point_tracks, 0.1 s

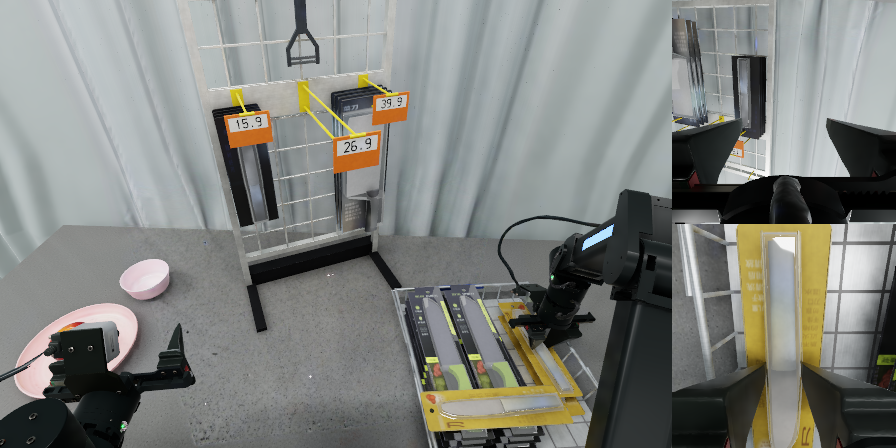R 437 260 746, 2 82 57, -100 5 -3, 30. L -262 154 481, -5 -52 85, -100 9 0, 86. Camera 709, -1 -80 -60
0: (559.5, 306.9, 0.677)
1: (551.4, 344.5, 0.746)
2: (528.5, 345.8, 0.745)
10: (100.7, 422.5, 0.379)
11: (108.4, 338.6, 0.481)
12: (184.8, 331.9, 0.481)

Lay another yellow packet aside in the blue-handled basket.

0: (559.2, 305.4, 0.679)
1: (543.5, 342.5, 0.749)
2: (534.4, 343.0, 0.749)
